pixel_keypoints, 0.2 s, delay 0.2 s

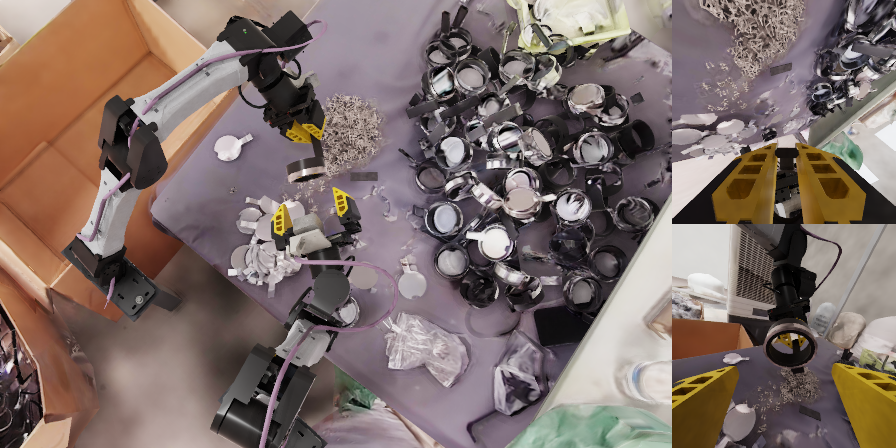R -45 -38 1086, -24 -95 21, 92 -29 -25, 94. L -43 -166 1147, 53 62 58, 84 -25 -49, 17. Camera 1240, 0 -25 -97

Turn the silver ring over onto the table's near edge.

R492563495447478494504449489 L438298499480370498471375491
